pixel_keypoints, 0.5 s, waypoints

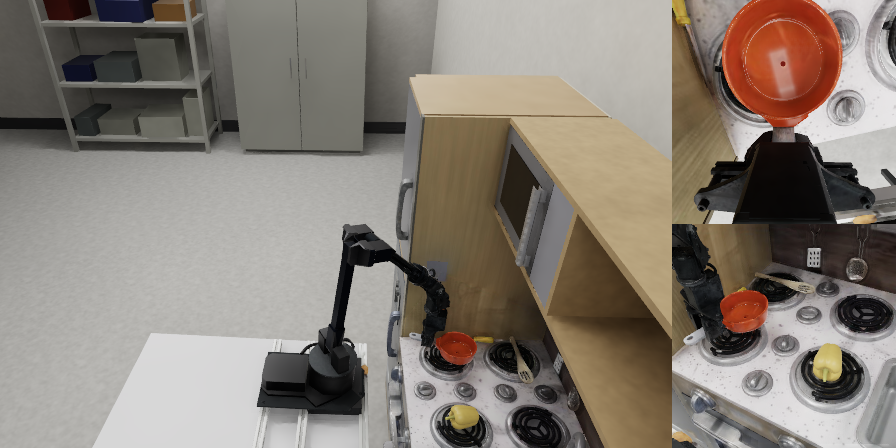R 225 282 1213, -1 85 53, -27 51 -82, 20. Camera 970, 0 -85 -53

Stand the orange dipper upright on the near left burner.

R585622532581670526581681534
